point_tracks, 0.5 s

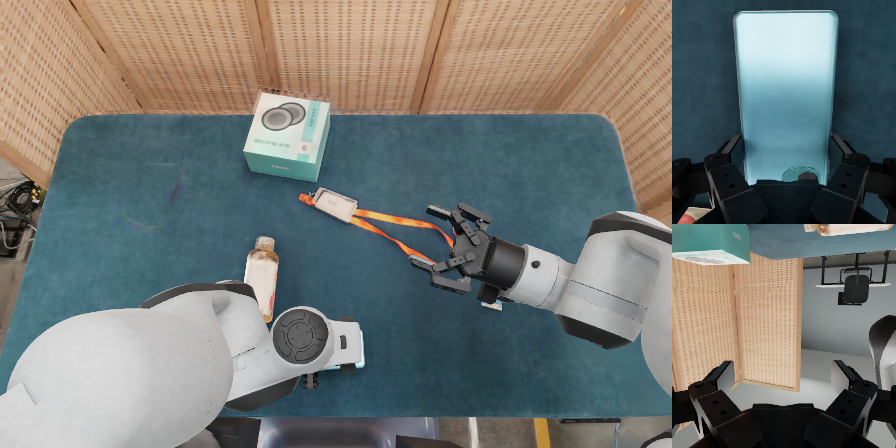R 141 16 694, -92 -36 14, -39 86 -34, 85. L -48 252 841, -1 34 94, 4 94 -34, 72. Camera 908, 0 -37 -93
0: (493.2, 261.2, 0.677)
1: (432.0, 206.9, 0.712)
2: (411.6, 262.0, 0.676)
10: (308.6, 346.7, 0.728)
11: (312.2, 375.1, 0.826)
12: (311.1, 327.1, 0.857)

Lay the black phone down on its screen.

0: (493.1, 261.4, 0.678)
1: (432.0, 207.0, 0.713)
2: (411.5, 262.1, 0.677)
10: (315.6, 348.1, 0.747)
11: (318.2, 367.0, 0.849)
12: (318.1, 340.5, 0.868)
